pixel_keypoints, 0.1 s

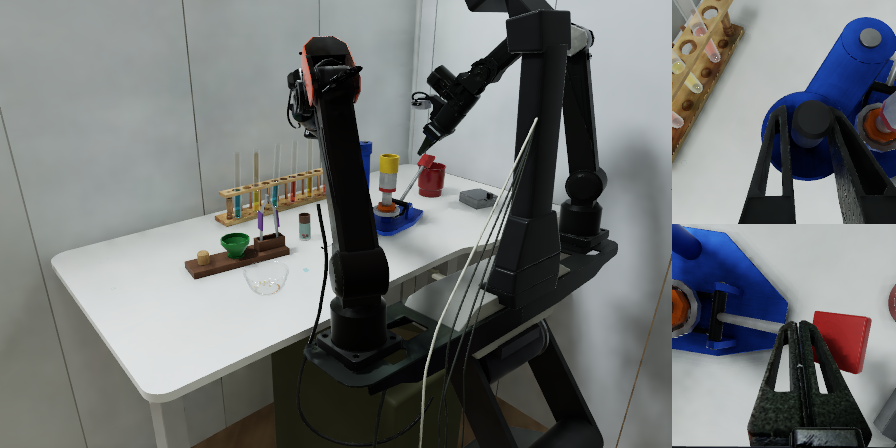R 223 -189 1313, -48 63 61, 54 -33 77, 0. L 5 -201 1212, 38 16 91, 90 17 -40, 20. Camera 501, 0 -92 -39

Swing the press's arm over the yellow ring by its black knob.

R614340500584393500587391500 L483349499509376500497373498
